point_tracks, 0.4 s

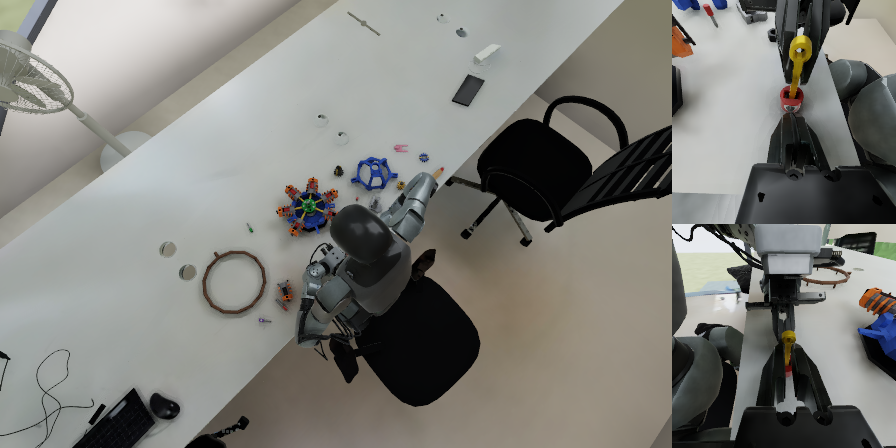R 50 91 1209, -77 62 15, -58 -78 26, 5. L 27 121 1239, 63 -29 72, 63 73 -26, 0. Camera 1235, -1 -30 -95
0: (376.3, 228.8, 1.191)
1: (352.0, 252.3, 1.205)
2: (347.8, 246.7, 1.212)
10: (321.8, 269.7, 1.152)
11: (345.0, 259.1, 1.236)
12: (341.5, 255.0, 1.241)

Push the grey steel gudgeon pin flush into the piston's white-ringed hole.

0: (376.3, 228.8, 1.191)
1: (351.5, 251.7, 1.206)
2: (348.2, 247.3, 1.211)
10: (323.6, 268.6, 1.151)
11: (346.7, 258.0, 1.236)
12: (343.2, 253.9, 1.241)
